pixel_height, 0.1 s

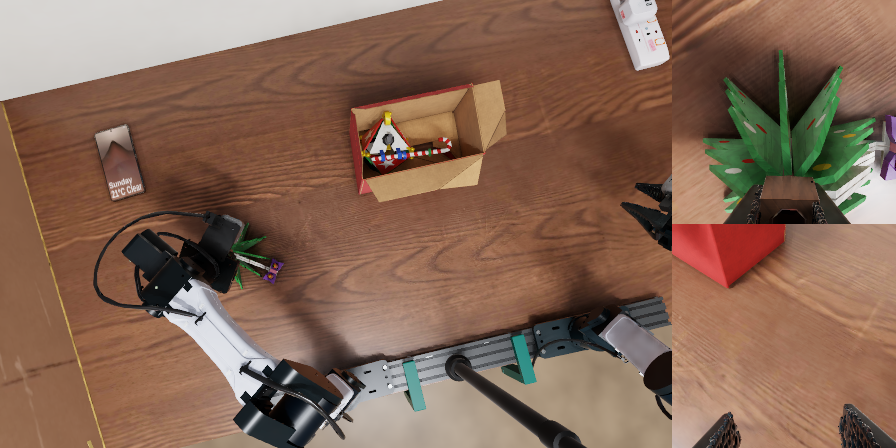R 524 822 152, -61 58 54, 64 -4 77, 41. L -217 921 59, 14 94 33, 92 0 -39, 18. Camera 1043, 0 99 13, 100 0 0

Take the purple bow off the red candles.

R612199192488494497501 L222255125499500501482
